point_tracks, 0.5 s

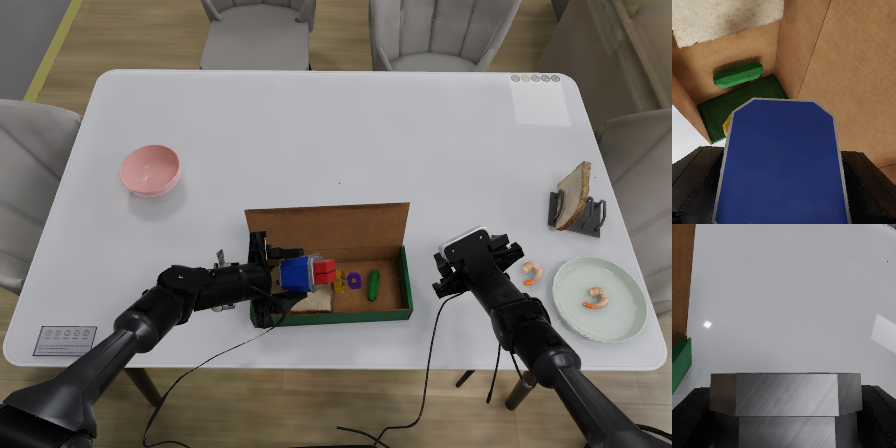R 222 47 833, -13 -41 90, 88 -47 -8, 62. L -67 84 799, 71 -6 70, -8 -100 -1, 53. Camera 896, 1 -49 -87
0: (489.8, 286.0, 0.725)
1: (440.1, 260.9, 0.837)
2: (481.8, 239.5, 0.830)
10: (236.1, 284.2, 0.715)
11: (294.8, 252.0, 0.799)
12: (298.3, 294.7, 0.799)

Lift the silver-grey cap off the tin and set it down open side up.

0: (514.4, 307.8, 0.778)
1: (471.9, 268.8, 0.885)
2: (512.6, 268.5, 0.885)
10: (236.1, 284.2, 0.715)
11: (295.1, 255.0, 0.799)
12: (298.1, 291.7, 0.799)
